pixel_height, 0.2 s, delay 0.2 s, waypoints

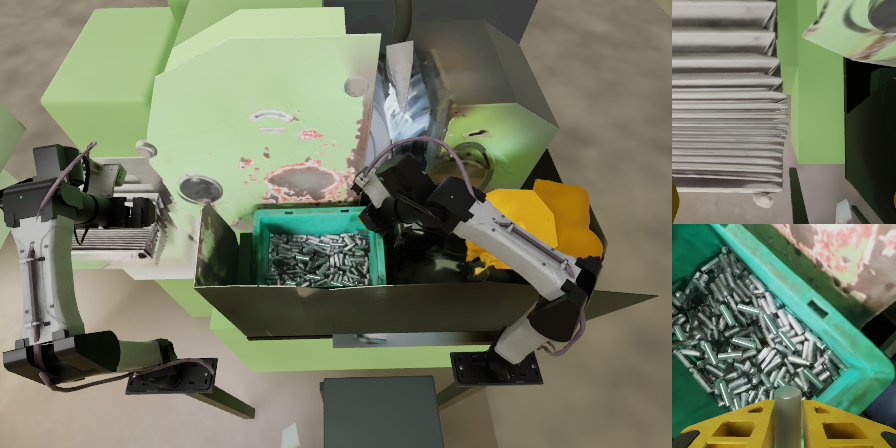R 63 693 465, -48 77 42, 66 1 75, 10. L -466 670 450, -1 88 48, 100 -1 3, 94. Camera 973, -1 84 54, 100 1 0

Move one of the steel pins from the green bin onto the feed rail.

R390194314515545507490 L125215304
